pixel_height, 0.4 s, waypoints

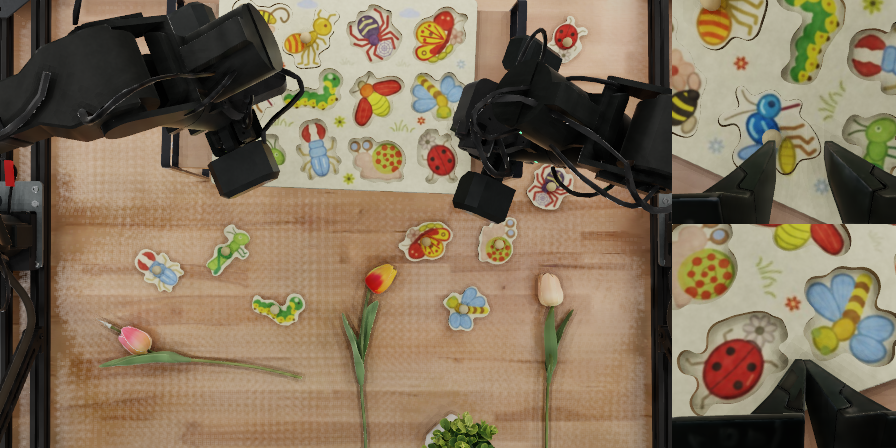R 133 706 117, -52 83 19, 34 -1 94, 0. L -110 681 137, 26 96 12, 39 1 -92, 26. Camera 871, -1 100 1, 100 1 0

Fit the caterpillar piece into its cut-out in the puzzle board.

R461129164500501499500 L245192192502521496501
